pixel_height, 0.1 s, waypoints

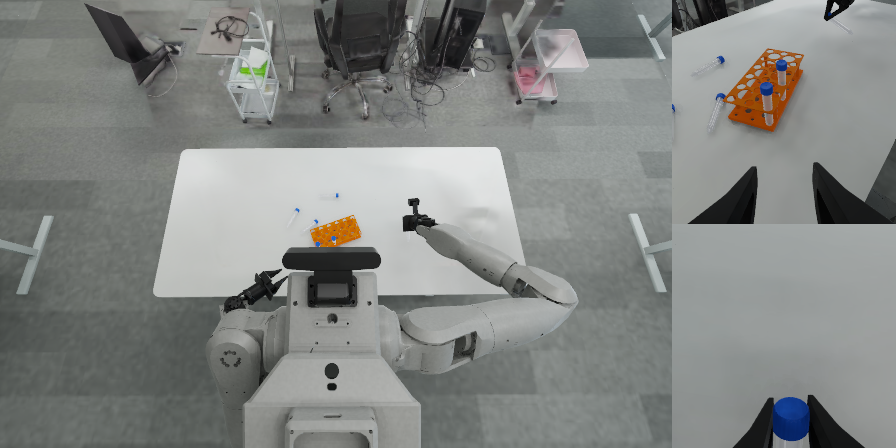R 322 1238 462, -11 88 47, 99 6 13, 21. L -207 1132 199, 71 37 60, 65 0 -76, 34. Camera 1321, 0 94 34, 100 0 0

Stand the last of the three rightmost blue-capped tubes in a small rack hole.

R402221100518496504490 L282275188500500500502
